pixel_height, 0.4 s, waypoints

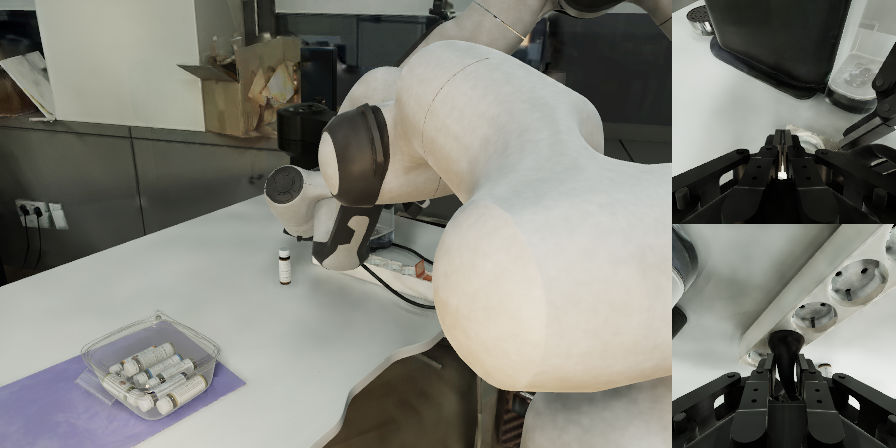R 22 477 1104, -61 79 0, 2 1 -100, 18. L -41 494 1126, 14 64 76, 98 1 -19, 2. Camera 555, 0 38 93, 100 0 0

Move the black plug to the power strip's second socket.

R363218130499501501482 L319252033499500500501
